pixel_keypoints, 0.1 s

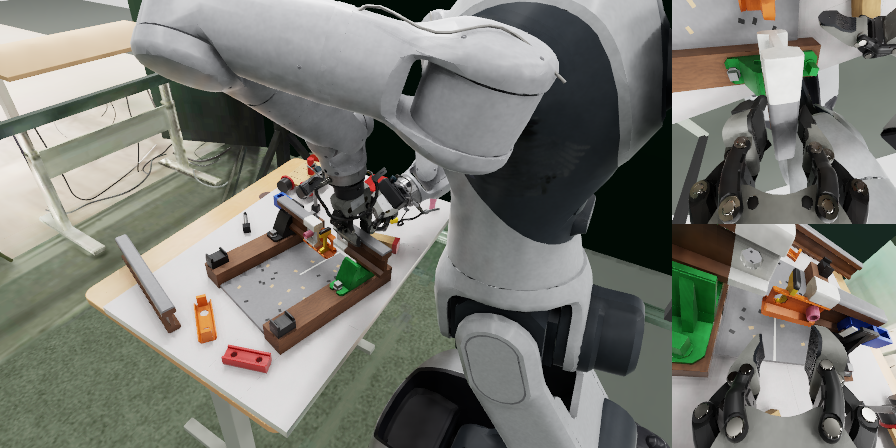R 34 5 993, -83 52 -21, -56 -79 26, 44. L 45 20 871, 16 73 66, 74 -54 41, 28. Camera 698, 0 -80 -60

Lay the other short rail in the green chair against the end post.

R556464500523522499506485501 L514448503525512496519521509
